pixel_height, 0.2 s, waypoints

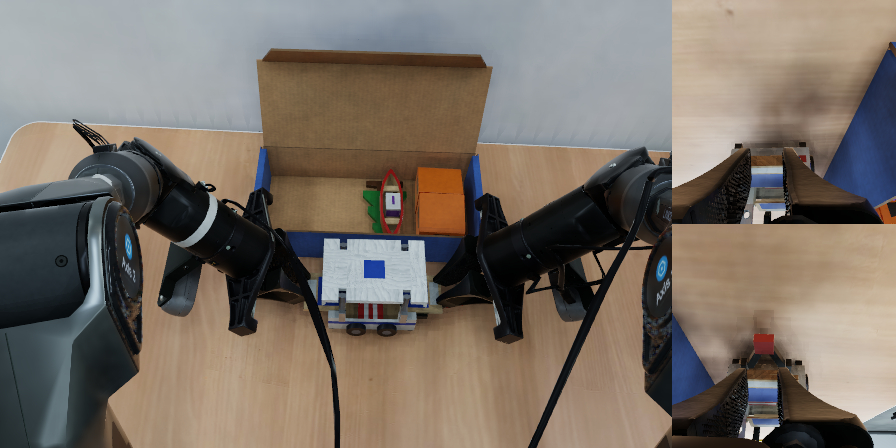R 126 614 326, -58 81 1, -1 1 -100, 21. L -45 615 332, 59 80 -2, 4 0 100, 22. Camera 655, 0 83 56, 100 0 0

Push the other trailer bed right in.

R433291037499503501501 L309288037500498500499
